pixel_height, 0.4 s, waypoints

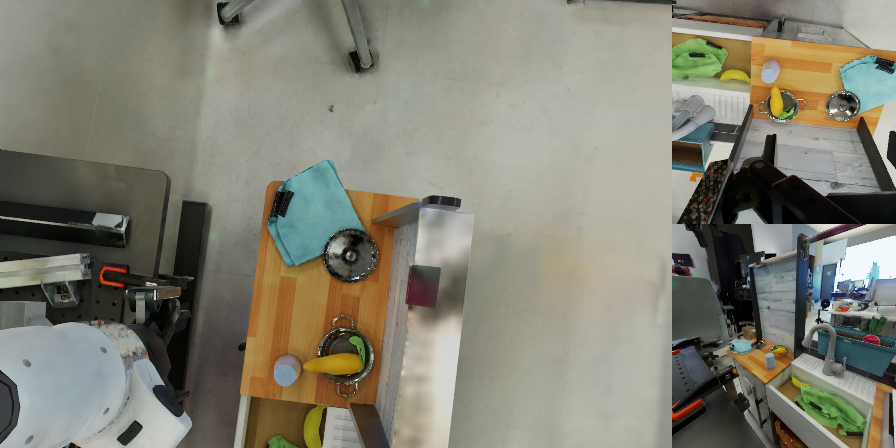R -164 704 -106, 15 99 -5, 0 5 100, 78. Camera 1175, 1 100 5, 100 -1 0

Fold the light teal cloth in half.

R238293364501534499489
